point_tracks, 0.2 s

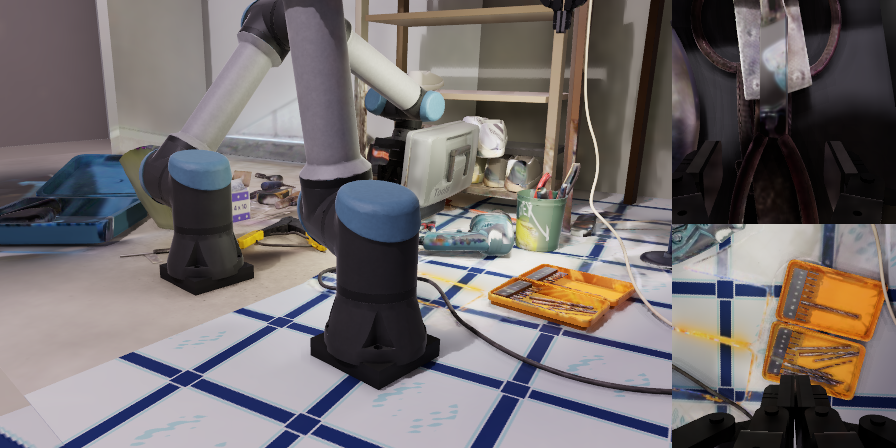R 397 -355 1008, 2 95 31, 86 14 -49, 1. L 162 -74 1636, -21 98 6, -73 -20 65, 48. Camera 414, 0 -97 -26
0: (569.2, -53.5, 0.971)
1: (555.8, 21.9, 1.013)
2: (568.6, 21.5, 1.003)
10: (401.7, 156.5, 1.628)
11: (383.4, 196.0, 1.658)
12: (402.4, 200.0, 1.613)

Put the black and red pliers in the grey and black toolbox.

0: (569.3, -53.6, 0.971)
1: (556.2, 21.8, 1.013)
2: (568.2, 21.4, 1.003)
10: (397.4, 149.8, 1.629)
11: (379.5, 189.7, 1.657)
12: (399.9, 193.3, 1.618)
